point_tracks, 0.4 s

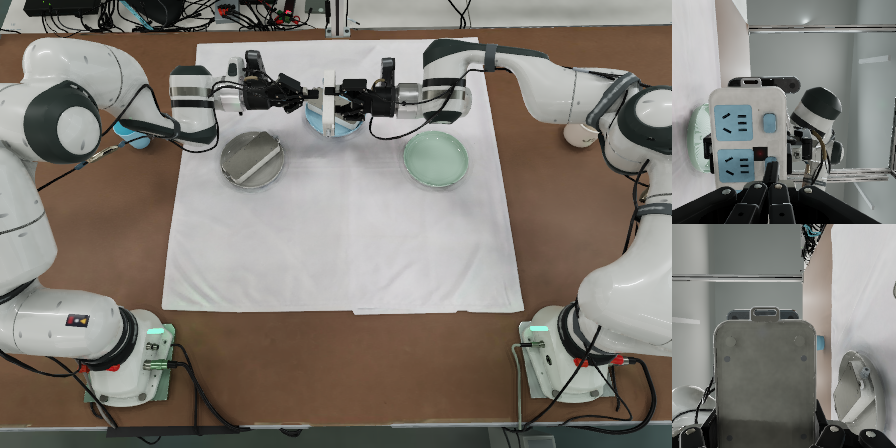R -22 -317 1030, -100 -4 6, 4 35 94, 71. L -56 -327 1010, 100 2 -6, -5 -35 -93, 1. Camera 1033, -1 -36 -93
0: (374.2, 101.7, 1.023)
1: (326.3, 88.9, 0.987)
2: (328.5, 111.3, 1.072)
10: (266.9, 94.5, 1.017)
11: (313.4, 91.6, 1.000)
12: (314.3, 97.0, 1.020)

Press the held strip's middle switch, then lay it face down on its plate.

0: (374.2, 101.7, 1.023)
1: (326.8, 94.2, 1.006)
2: (328.0, 106.7, 1.053)
10: (273.4, 94.7, 1.018)
11: (320.2, 92.6, 1.003)
12: (320.7, 97.8, 1.022)
